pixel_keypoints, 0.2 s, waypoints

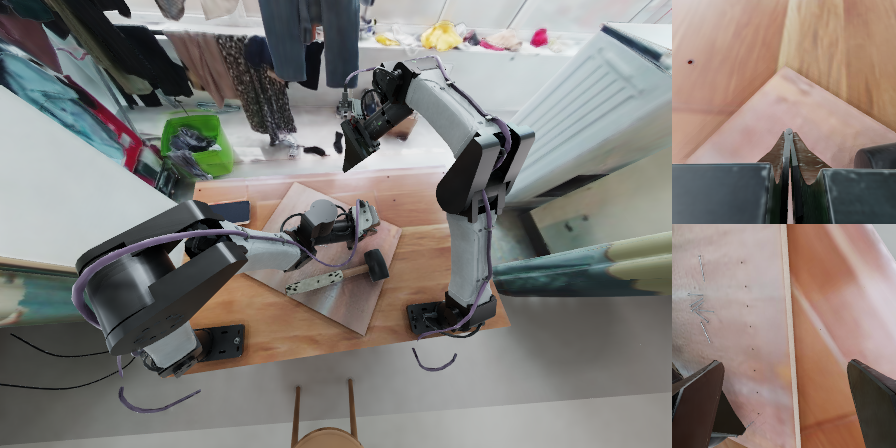R 44 -177 554, -73 39 56, 38 -45 81, 87. L 107 20 543, 95 -10 31, 22 91 -36, 1. Camera 565, 5 -39 -92

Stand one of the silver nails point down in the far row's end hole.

L497520510537515506536509501
